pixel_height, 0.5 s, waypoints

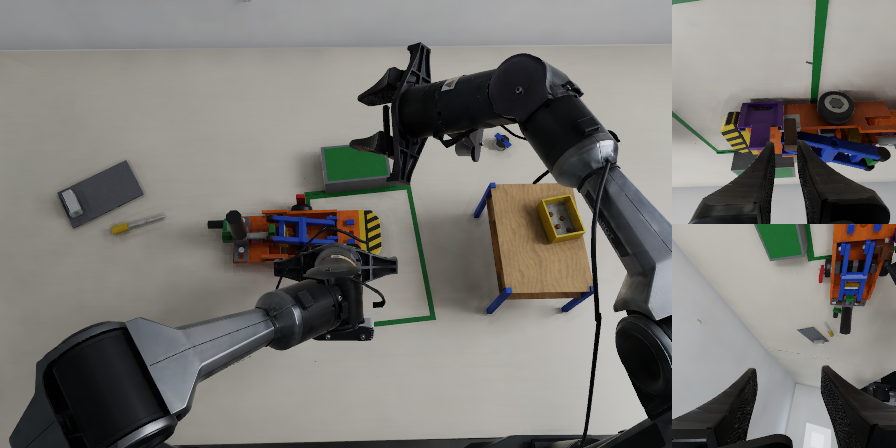R 39 590 399, -66 68 31, -17 26 -95, 54. L 0 777 292, 0 85 53, -100 1 -2, 19. Camera 850, 0 91 41, 100 0 0

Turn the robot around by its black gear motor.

R366123260500500500499 L334258080499498501499
